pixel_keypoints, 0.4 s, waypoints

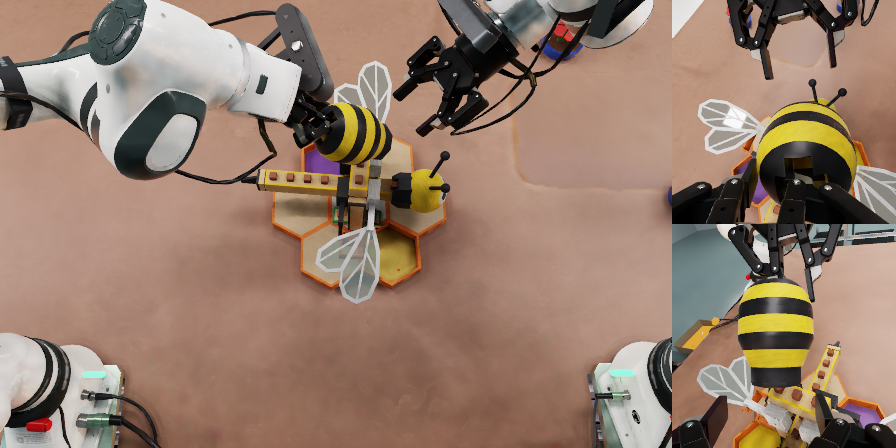R 111 -166 826, -71 59 39, -38 -78 49, 76. L -17 -159 798, 54 7 84, 33 90 -29, 27. Camera 1042, -2 -36 -93

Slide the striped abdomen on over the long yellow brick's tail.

R609291519560403522535333521 L437306500491347505487330495
